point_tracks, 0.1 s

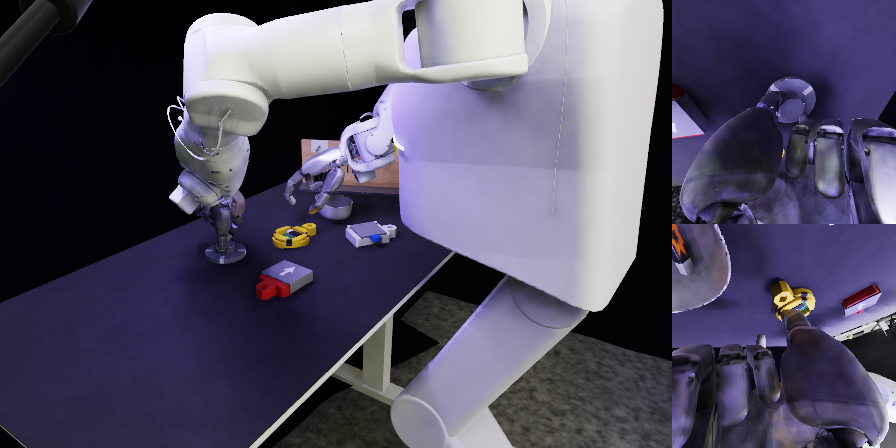R -75 -44 1200, -33 92 20, 80 38 -46, 45, tips -48 -70 200, -45 -123 199, -21 -78 100, -1 -80 94, 19 -82 88. L -243 43 1085, -26 89 38, -1 -40 92, 37, tips -33 80 200, -33 129 201, -12 79 104, 7 80 96, 27 83 87. Camera 498, 0 -92 -40
0: (320.5, 156.8, 1.176)
1: (293.6, 200.3, 1.215)
2: (315.0, 210.4, 1.185)
3: (-0.048, -0.070, 0.200)
4: (-0.045, -0.123, 0.199)
5: (-0.021, -0.078, 0.100)
6: (-0.001, -0.080, 0.094)
7: (0.019, -0.082, 0.088)
10: (232.3, 193.1, 1.040)
11: (224.7, 238.7, 1.112)
12: (219.4, 250.4, 1.059)
13: (-0.033, 0.080, 0.200)
14: (-0.033, 0.129, 0.201)
15: (-0.012, 0.079, 0.104)
16: (0.007, 0.080, 0.096)
17: (0.027, 0.083, 0.087)

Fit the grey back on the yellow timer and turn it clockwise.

0: (320.5, 156.8, 1.176)
1: (293.2, 200.0, 1.216)
2: (315.5, 210.6, 1.185)
4: (-0.045, -0.122, 0.199)
5: (-0.021, -0.078, 0.099)
7: (0.019, -0.083, 0.088)
10: (232.8, 193.6, 1.040)
11: (224.7, 240.1, 1.108)
12: (220.2, 250.0, 1.063)
17: (0.027, 0.082, 0.087)
